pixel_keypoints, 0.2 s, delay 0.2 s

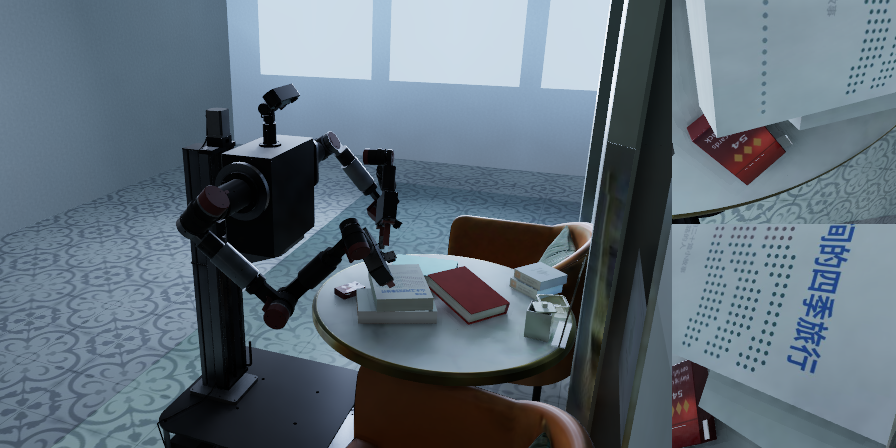R 145 145 1807, 38 47 80, 32 74 -59, 70. L 155 63 2019, -9 98 -18, 11 -17 -98, 70. Base. Head 0 51. Camera 909, 0 -94 -34

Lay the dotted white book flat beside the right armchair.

R536547500544556500555592500 L550475500 B519502500 E500500
